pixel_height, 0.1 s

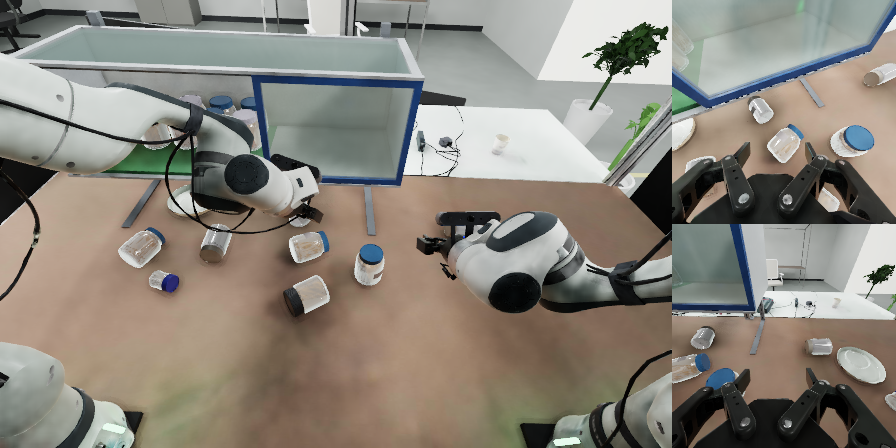R 290 587 548, 5 56 83, 100 -6 -2, 88. L -80 588 634, 17 79 59, 92 9 -38, 87. Camera 822, 2 71 71, 100 -3 0

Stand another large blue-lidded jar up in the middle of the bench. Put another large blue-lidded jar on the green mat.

R452237245495500500500 L314218220509500496501
